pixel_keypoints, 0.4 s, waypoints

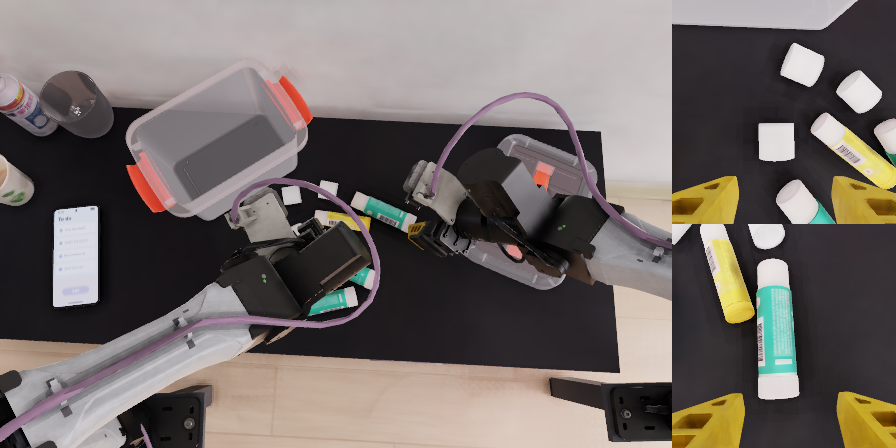R 131 -15 728, -55 -8 83, 46 -86 22, 48. L -59 26 702, -3 -31 95, 85 -51 -14, 47. Camera 771, 0 -23 -97

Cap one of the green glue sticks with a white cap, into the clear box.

R639493515567513510585454509 L455578524475511521440543518
